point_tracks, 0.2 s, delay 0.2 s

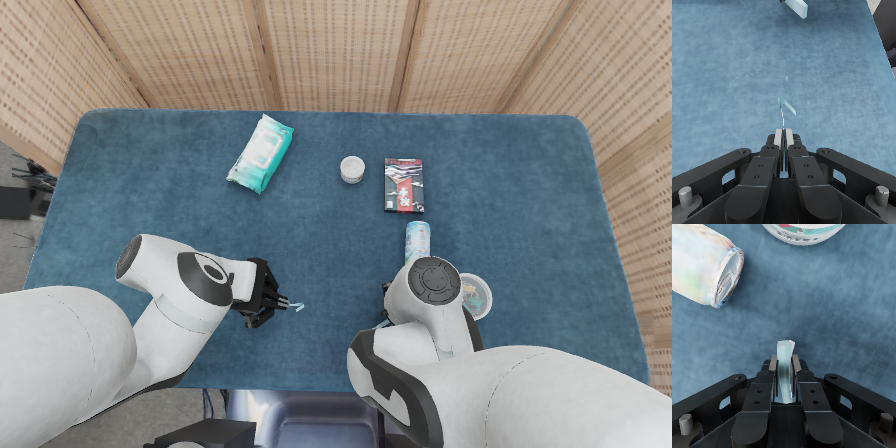R 125 199 791, -1 38 92, 36 86 -35, 10. L -116 165 778, 56 36 75, -10 92 -37, 2. Camera 852, 0 -36 -93
0: (405.4, 307.8, 0.680)
1: (392.1, 310.9, 0.796)
2: (398.1, 324.6, 0.785)
10: (237.2, 289.7, 0.688)
11: (279.7, 308.2, 0.774)
12: (281.4, 297.8, 0.782)

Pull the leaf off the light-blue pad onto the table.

0: (403.2, 307.6, 0.694)
1: (391.7, 311.9, 0.809)
2: (395.6, 320.7, 0.802)
10: (235.0, 287.9, 0.716)
11: (276.2, 305.7, 0.802)
12: (277.8, 296.5, 0.810)
